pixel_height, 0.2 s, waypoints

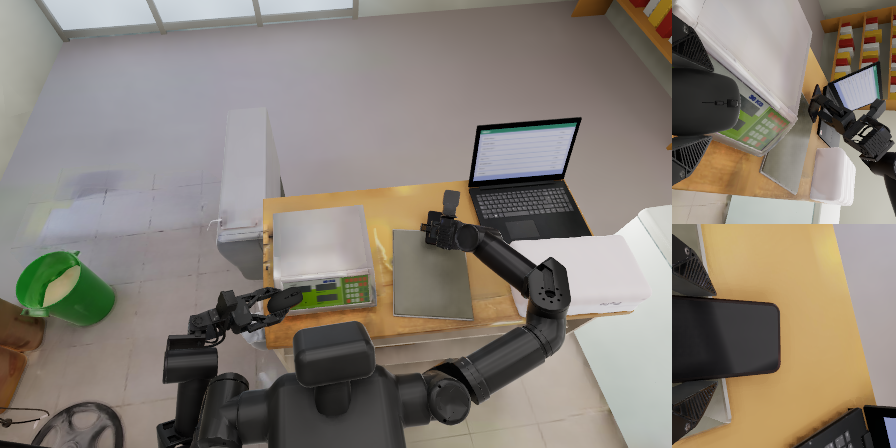R 329 1160 698, 11 84 53, 98 0 -21, 76. L -185 1064 400, 80 41 44, 47 3 -88, 58. Camera 1207, -2 85 53, 100 3 0

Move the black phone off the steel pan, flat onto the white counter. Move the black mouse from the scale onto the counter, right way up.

R443207044500483500478 L279328061496513500485
